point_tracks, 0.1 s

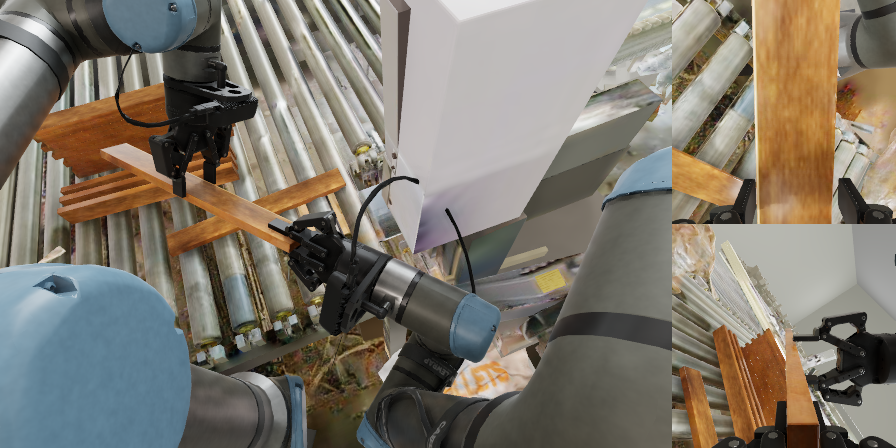R -87 11 588, -85 -39 34, 17 -83 -53, 17. L -231 -64 644, -16 84 52, -49 39 -78, 60. Camera 743, -13 -49 -86
0: (347.2, 265.7, 0.547)
1: (276.8, 241.4, 0.598)
2: (279.1, 221.3, 0.578)
10: (193.2, 113.0, 0.581)
11: (175.5, 193.0, 0.613)
12: (213.0, 177.7, 0.675)

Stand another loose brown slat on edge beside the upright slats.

0: (347.2, 265.2, 0.546)
1: (278.8, 235.5, 0.595)
2: (276.8, 227.4, 0.580)
10: (202.2, 110.4, 0.595)
11: (171.0, 189.9, 0.602)
12: (217.9, 178.1, 0.687)
